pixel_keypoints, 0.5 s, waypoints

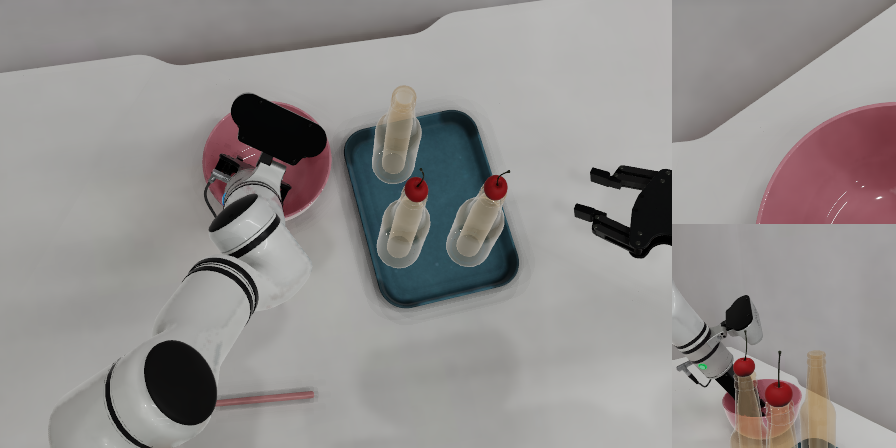R 259 -28 892, -85 -32 43, 46 -84 28, 35. L -102 -63 1074, -11 -24 96, 89 41 20, 29. Camera 1033, 0 -31 -95

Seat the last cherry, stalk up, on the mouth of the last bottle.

R871516500749490501768427499 L413458500428438500395414501
